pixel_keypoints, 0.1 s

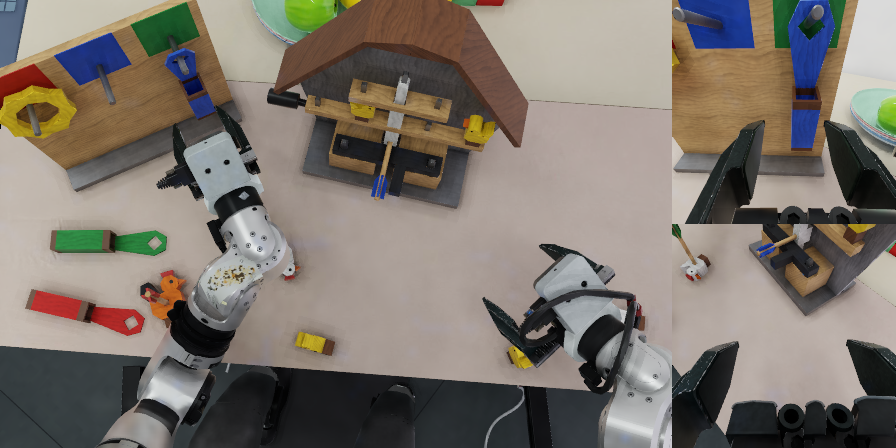R 196 58 683, -50 -47 73, 74 -66 8, 82. L -154 -113 720, -44 -83 33, 89 -43 11, 46. Camera 820, 0 -24 -97

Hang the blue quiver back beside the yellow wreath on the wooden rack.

L413481501402329500345366500
